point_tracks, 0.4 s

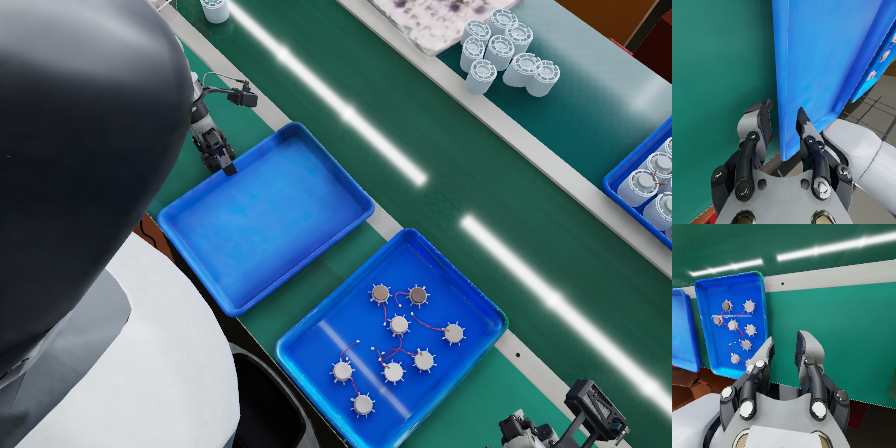R 264 281 763, 21 -16 96, 66 75 -2, 29. L -211 -110 1055, 39 74 55, 50 33 -80, 29. Camera 967, 0 -37 -93
0: (536.8, 476.9, 0.648)
1: (512.9, 411.4, 0.764)
2: (536.2, 438.1, 0.763)
10: (194.0, 114.5, 0.988)
11: (231.5, 170.3, 1.035)
12: (222.7, 163.9, 1.074)

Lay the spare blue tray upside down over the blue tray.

0: (536.4, 476.8, 0.648)
1: (512.5, 411.1, 0.764)
2: (536.1, 438.2, 0.763)
10: (195.9, 117.8, 0.995)
11: (230.4, 171.0, 1.054)
12: (226.8, 168.3, 1.070)
